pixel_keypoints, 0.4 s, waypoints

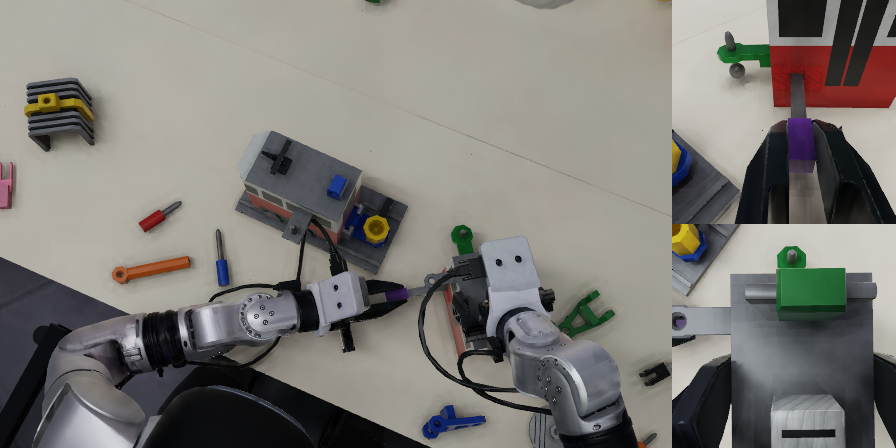R 175 77 841, -9 -27 96, 98 -19 4, 68. L 74 88 908, 95 -12 30, 20 95 -24, 14. Camera 946, 0 -25 -97

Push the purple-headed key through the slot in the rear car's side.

R686666502631610503671598502 L471627501566616502562592499
